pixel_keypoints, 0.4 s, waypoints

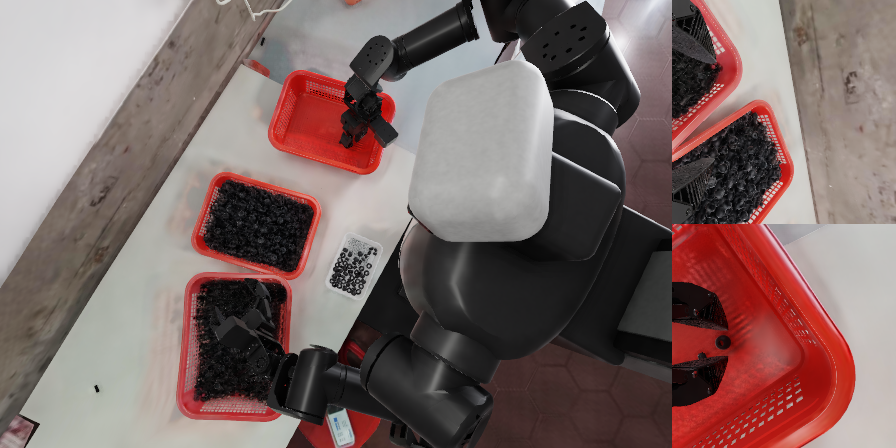R 52 -254 1121, -6 27 96, -78 59 -21, 26. L -264 166 891, -57 -51 65, 72 -68 9, 92. Camera 1123, 0 -12 -99

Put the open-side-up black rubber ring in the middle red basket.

R522340406525368417511385413
